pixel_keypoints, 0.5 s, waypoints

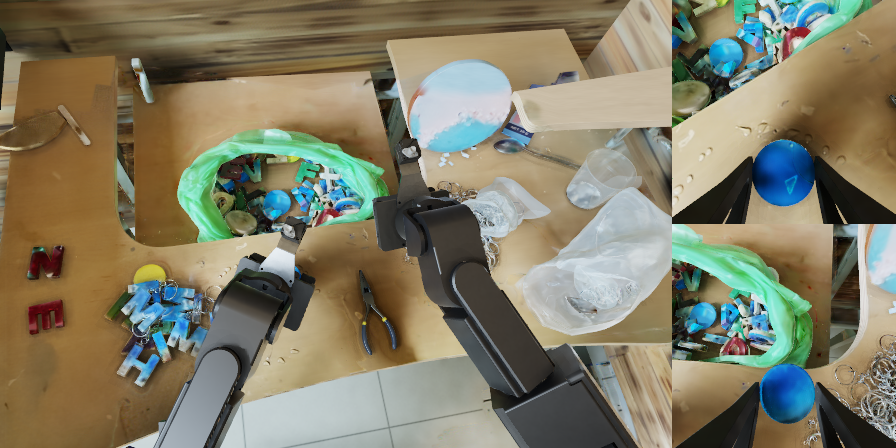R 82 -21 705, -24 -19 95, 96 -20 20, 43. L -73 78 695, 13 -14 98, 92 38 -7, 46. Camera 750, 10 -43 -90

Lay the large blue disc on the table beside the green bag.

R588503500536486501573474500 L428617510476598507427567510
